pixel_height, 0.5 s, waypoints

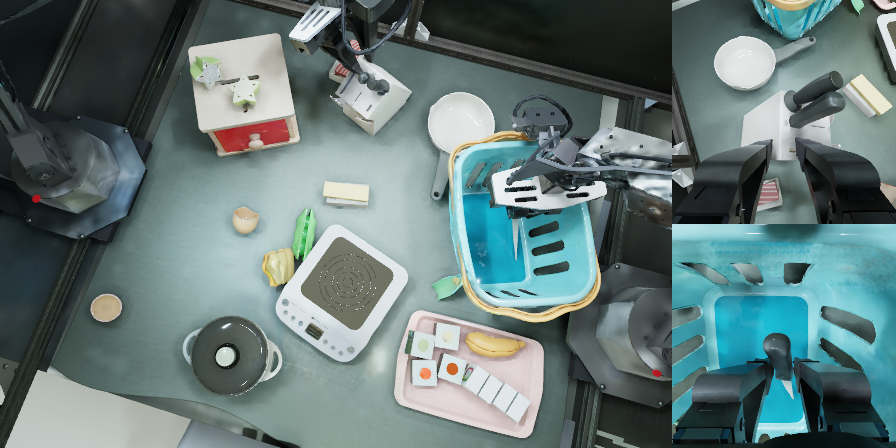R 291 657 176, 0 100 1, 100 0 6, 14. L 44 582 392, 46 81 -36, -66 4 -75, 20. Camera 719, 1 97 23, 100 -1 0

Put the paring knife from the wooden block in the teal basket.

R518215055498501498486 L360065129500501502499
